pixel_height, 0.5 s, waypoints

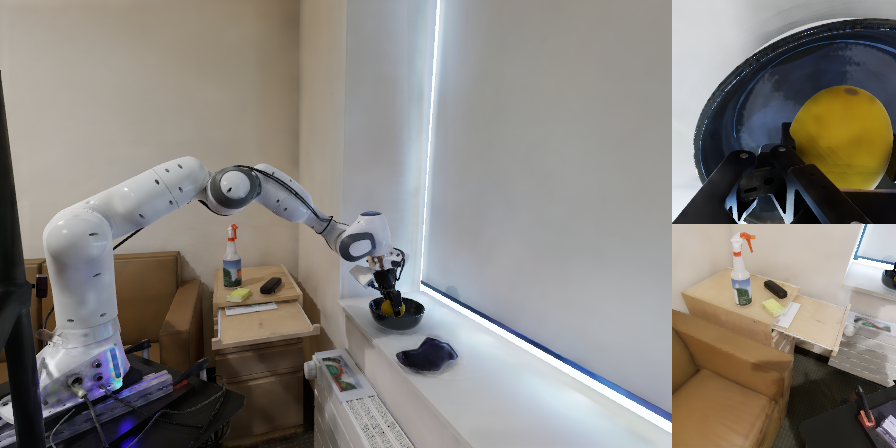R 200 439 1063, 26 96 12, -26 -5 96, 59. Camera 542, 0 14 99, 100 -2 0

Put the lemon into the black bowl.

R396315082502503500460
